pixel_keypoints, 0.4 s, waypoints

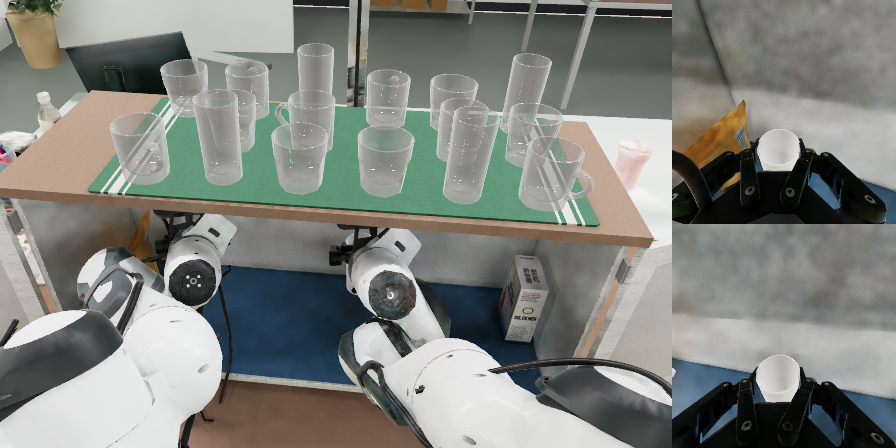R 50 47 1110, -9 -17 98, 100 -5 8, 61. L -298 19 1135, -23 -19 96, 97 -13 21, 60. Camera 903, 2 -79 -61

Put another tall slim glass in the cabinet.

R531556507512536508532534505 L362530503373510500353513508
